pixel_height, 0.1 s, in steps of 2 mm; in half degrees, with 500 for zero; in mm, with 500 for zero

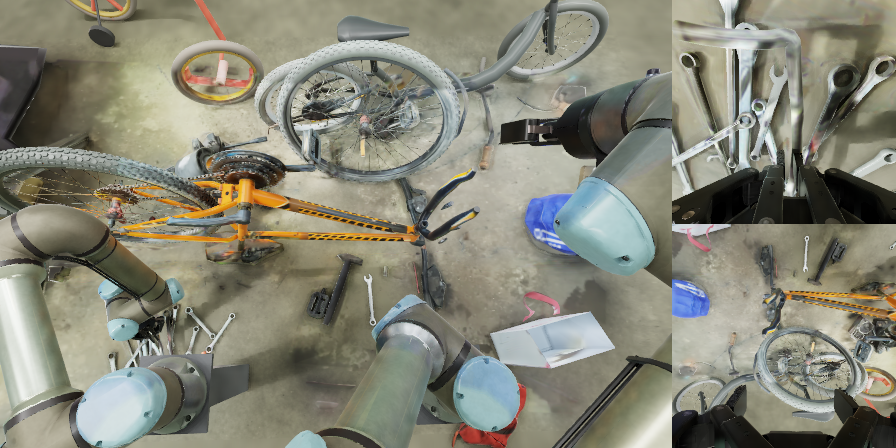R 308 486 313, -4 89 46, -100 -3 -3, 87. L -643 1408 52, 9 90 -43, 89 12 44, 11. Camera 1471, 1 94 33, 100 -1 0

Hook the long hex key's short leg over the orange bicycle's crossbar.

R533137493500500500501 L155337035501502498489
